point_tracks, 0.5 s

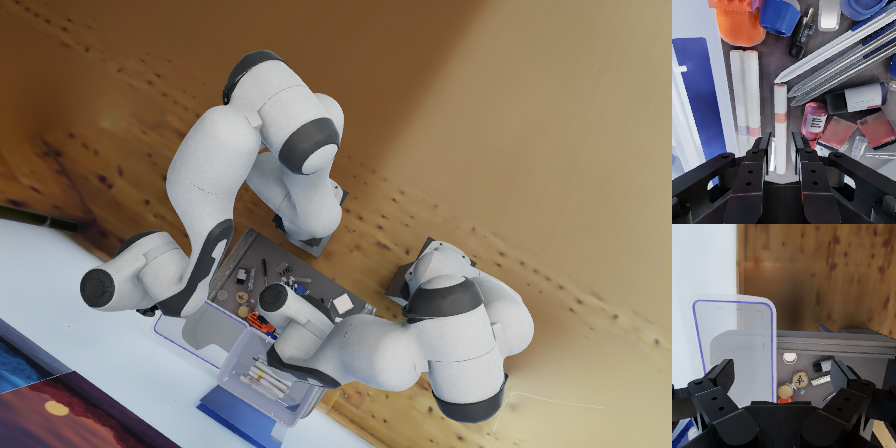R -420 165 1021, 0 16 99, 50 -86 14, 85. L -102 313 1163, 11 46 88, 48 -80 36, 19. Camera 1259, 0 -16 -99
0: (151.3, 288.1, 0.902)
1: (161.6, 306.1, 1.014)
2: (184.0, 270.3, 1.028)
10: (292.6, 320.6, 1.058)
11: (304.5, 324.9, 1.170)
12: (297.8, 336.8, 1.156)

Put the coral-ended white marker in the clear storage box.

0: (151.4, 288.2, 0.902)
1: (161.5, 306.2, 1.013)
2: (184.0, 270.3, 1.028)
10: (294.3, 322.5, 1.078)
11: (305.5, 327.4, 1.190)
12: (298.8, 339.1, 1.176)
